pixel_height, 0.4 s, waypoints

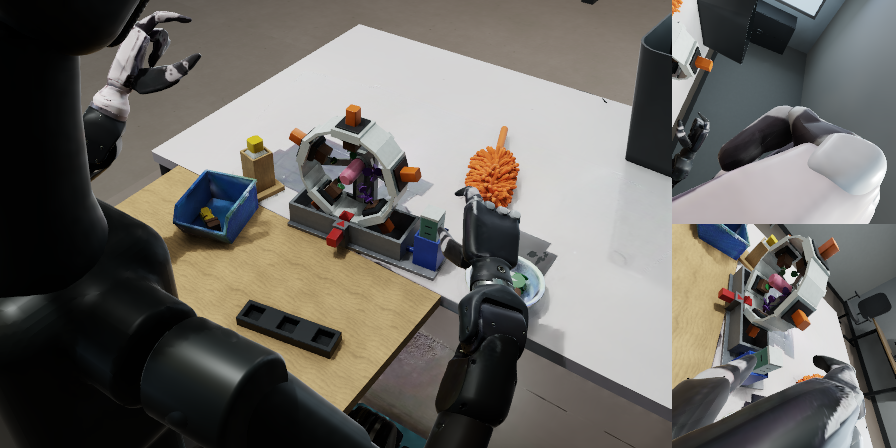R 157 626 743, -43 35 84, 42 -74 52, 49, tips -13 81 170, -12 140 177, -20 99 121, -39 101 117, -57 106 111. L -217 430 907, 98 -17 4, -17 -93 34, 43, tips 8 95 165, 6 157 177, 24 114 117, 31 107 108, 55 106 110. Camera 834, -1 65 76, 100 2 0

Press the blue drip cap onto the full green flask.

R452216207501502499505t500501500i500499500l500500500 L191039403500500500505t500501500l500500500
